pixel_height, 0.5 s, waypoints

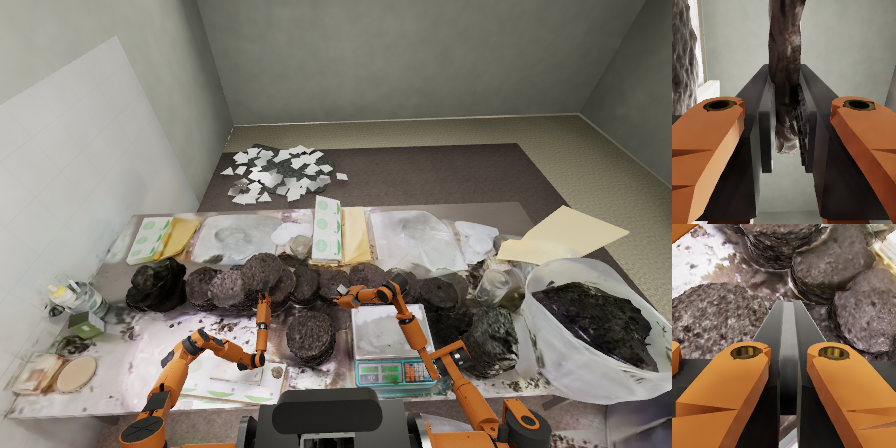R -39 1068 598, -51 76 40, 62 1 78, 0. L -352 1177 735, -7 -9 99, -7 -99 -9, 9. Camera 1447, -2 73 69, 100 3 0

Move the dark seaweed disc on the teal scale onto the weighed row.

R334299380 L249295188489512509498
